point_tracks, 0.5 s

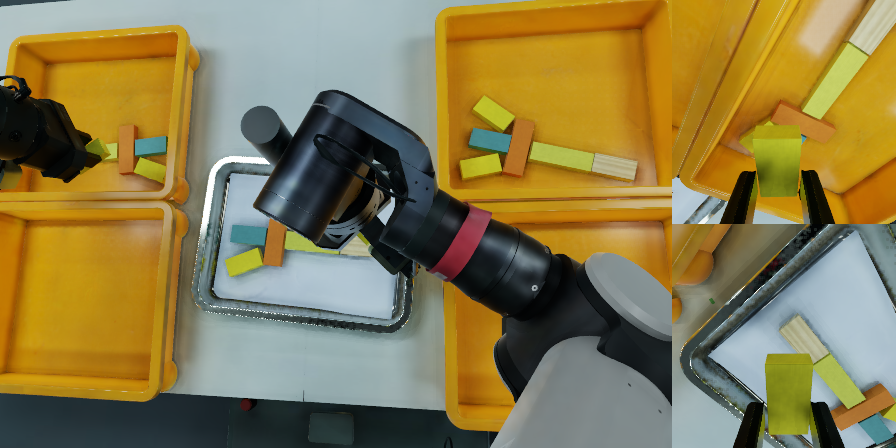R 24 -10 635, 15 17 97, -71 71 -1, 29. L -385 -114 704, 26 9 96, -52 -82 22, 28. Camera 720, -15 -17 -97
0: (341.0, 197.5, 0.518)
1: (365.3, 204.9, 0.635)
2: (340.9, 229.4, 0.634)
10: (16.0, 128.1, 0.589)
11: (82.6, 138.7, 0.709)
12: (95.0, 163.1, 0.699)

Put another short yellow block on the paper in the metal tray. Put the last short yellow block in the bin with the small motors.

0: (227.5, 181.9, 0.560)
1: (262.3, 197.3, 0.678)
2: (254.6, 208.2, 0.676)
10: (69.6, 81.5, 0.627)
11: (128.1, 105.8, 0.744)
12: (132.8, 115.4, 0.740)
